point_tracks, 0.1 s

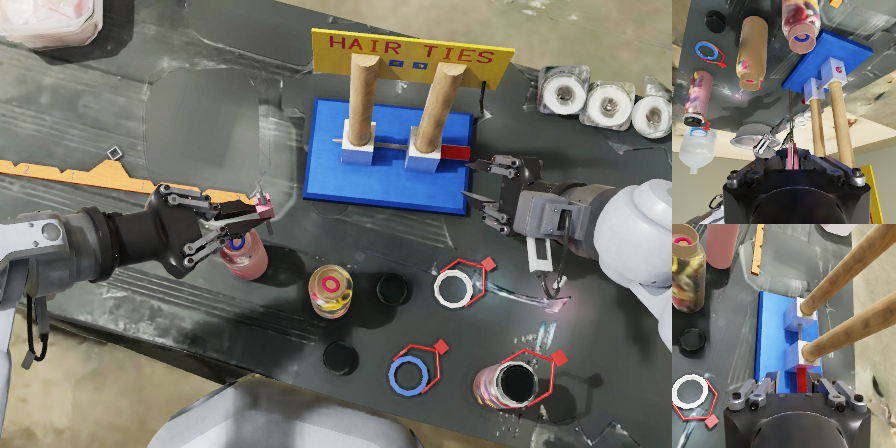R 166 -55 1020, -43 -24 87, 12 -97 -21, 34. L -79 -10 864, 80 -16 58, -34 -92 21, 11. Camera 1134, 0 -22 -98
0: (531.4, 200.6, 0.916)
1: (466.2, 200.9, 1.025)
2: (472.8, 158.3, 1.014)
10: (155.6, 234.3, 0.795)
11: (256.4, 201.6, 0.867)
12: (265.8, 228.4, 0.861)

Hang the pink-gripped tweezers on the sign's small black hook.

0: (542.2, 203.8, 0.893)
1: (467.5, 207.7, 0.998)
2: (474.3, 163.6, 0.989)
10: (169.9, 228.2, 0.795)
11: (273.0, 205.3, 0.866)
12: (278.2, 222.9, 0.862)
